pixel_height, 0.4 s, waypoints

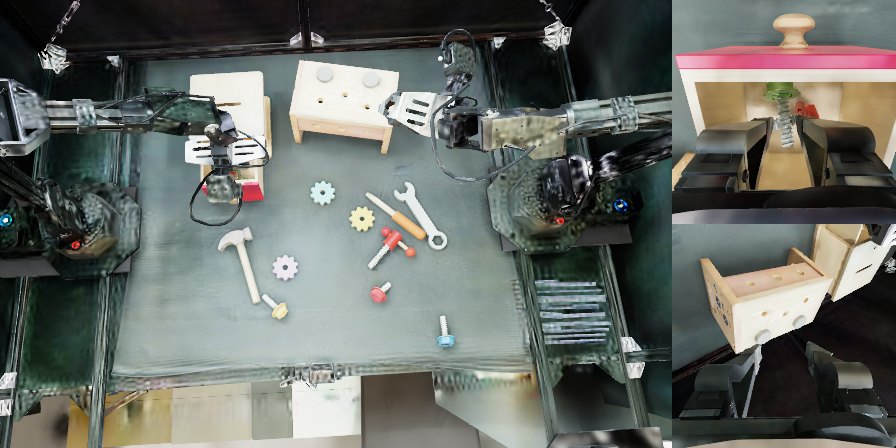R 105 758 437, -50 67 55, -83 -56 -7, 43. L -202 938 407, 2 100 0, -100 2 -6, 19. Camera 995, 0 96 29, 100 0 0

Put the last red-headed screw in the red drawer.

R394114223500500495501 L233169059498501504501
